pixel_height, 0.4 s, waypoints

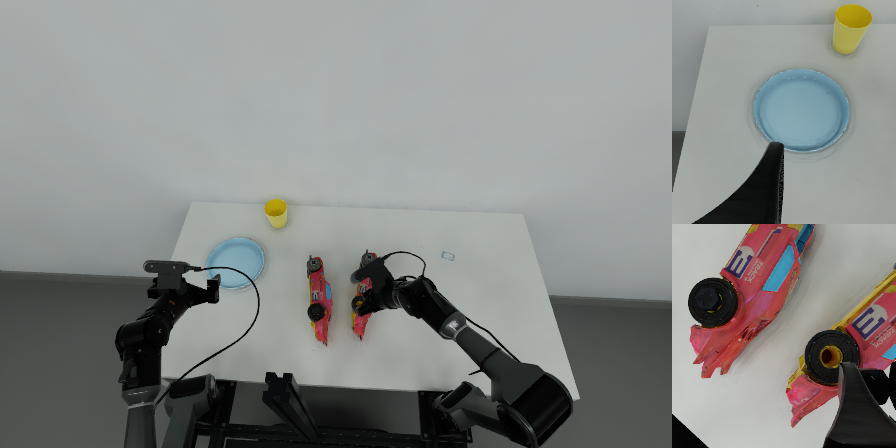R 80 842 368, -32 86 39, 81 4 59, 20. L -328 749 369, 4 62 79, 100 1 -5, 90. Camera 1023, -1 82 57, 100 1 0

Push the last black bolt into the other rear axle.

R364296169500500500488 L197279275500500500501
